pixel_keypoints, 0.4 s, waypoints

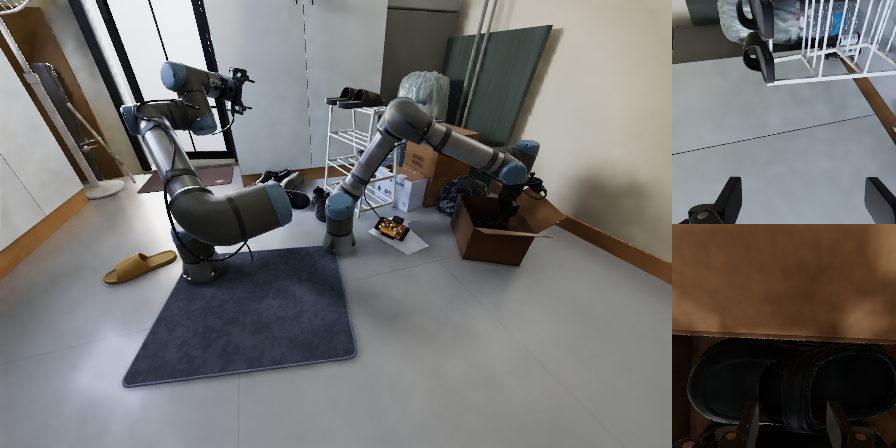R 728 -32 1077, 11 83 55, -17 56 -81, 52. L -325 -498 955, 44 -26 86, -23 89 39, 88. Camera 700, 0 -84 -54

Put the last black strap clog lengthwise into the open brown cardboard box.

R679406434668444435673454442 L391299500415328498418288503
